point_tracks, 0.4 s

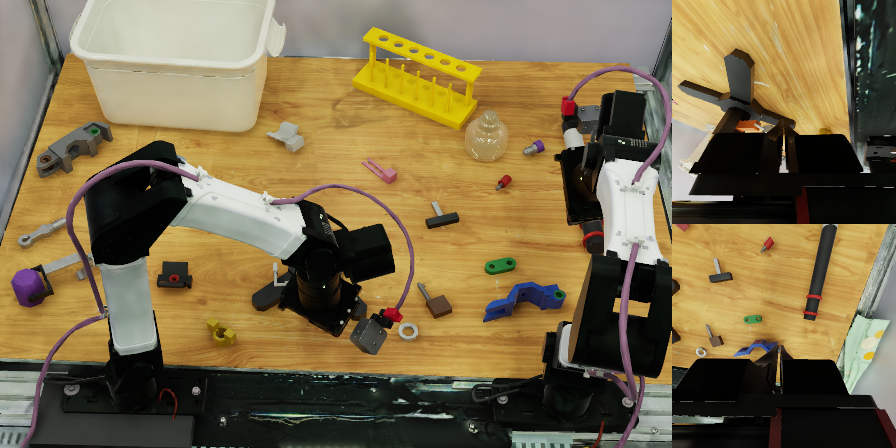R 351 -15 1376, -8 10 99, 99 -11 9, 0. L -52 123 1399, 2 44 90, -51 78 -37, 0. Camera 1199, 0 -64 -77
0: (603.3, 203.7, 1.257)
1: (567.3, 214.3, 1.375)
2: (580.4, 212.7, 1.377)
10: (297.1, 274.5, 1.291)
11: (297.8, 311.3, 1.395)
12: (304.8, 300.5, 1.403)

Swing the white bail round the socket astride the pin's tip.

0: (603.4, 203.5, 1.257)
1: (567.3, 214.2, 1.375)
2: (580.4, 212.7, 1.377)
10: (295.5, 274.8, 1.292)
11: (294.9, 311.2, 1.396)
12: (301.9, 300.5, 1.403)
